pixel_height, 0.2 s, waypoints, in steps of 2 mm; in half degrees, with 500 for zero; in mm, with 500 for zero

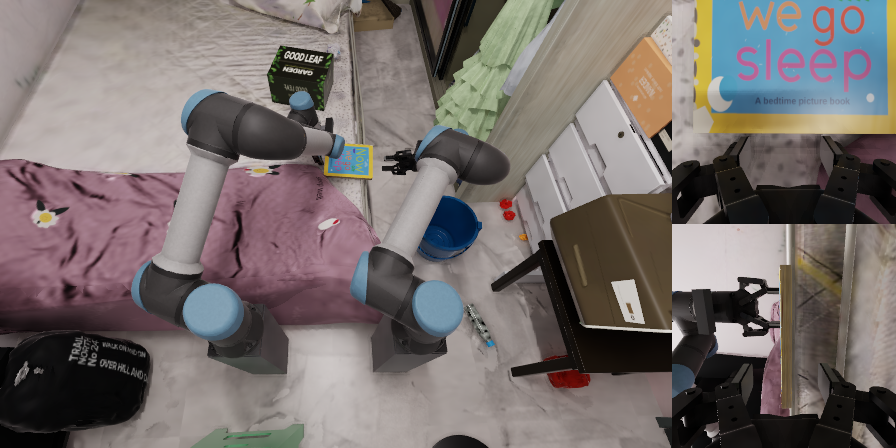R 209 1114 865, -100 0 -5, 0 100 -1, 55. L -55 1101 894, 21 98 -1, -4 0 -100, 60. Camera 1557, 0 88 47, 100 0 0

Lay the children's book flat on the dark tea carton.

R375164221500503500499 L310151259500500500501
